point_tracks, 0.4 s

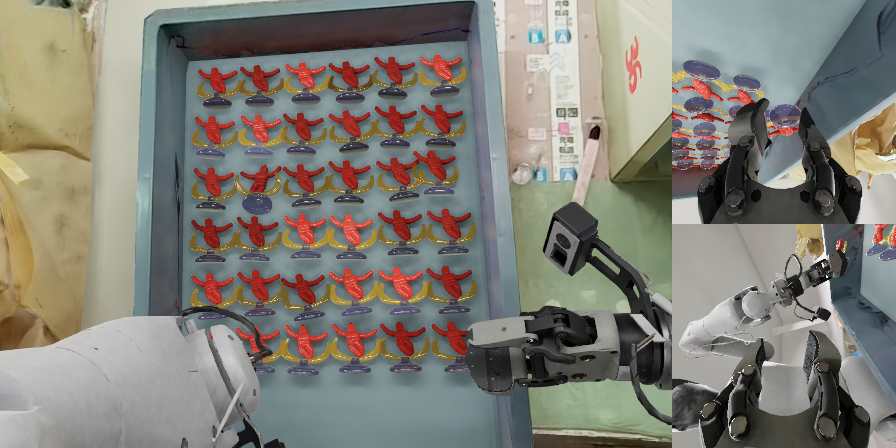R 122 108 632, -99 2 10, 10 54 83, 46. L -138 171 789, -8 18 98, -90 41 -15, 32. Camera 897, -11 -23 -97
0: (618.9, 347.0, 0.620)
1: (478.9, 331.9, 0.605)
2: (474.0, 362.2, 0.659)
10: (197.9, 385.6, 0.672)
11: (187.1, 392.0, 0.785)
12: (231.0, 370.9, 0.793)

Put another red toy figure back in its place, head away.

0: (618.9, 347.1, 0.620)
1: (478.9, 331.9, 0.604)
2: (473.9, 362.4, 0.659)
10: (192.4, 383.6, 0.685)
11: (174.8, 380.5, 0.798)
12: (217.8, 376.7, 0.806)
